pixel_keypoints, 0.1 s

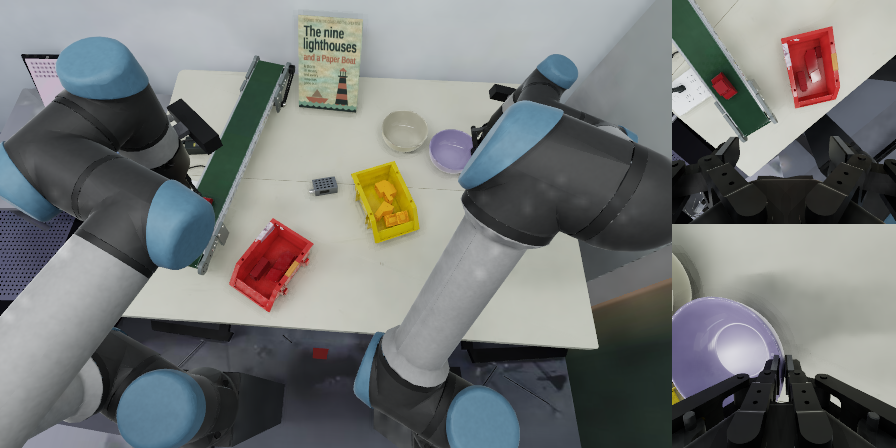R 378 -195 1035, -24 39 89, 97 14 20, 5. L -250 -36 663, -1 44 90, 69 65 -31, 85. Camera 931, 1 -41 -91

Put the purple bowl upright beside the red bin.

R673339479641382483647384481 L327407500
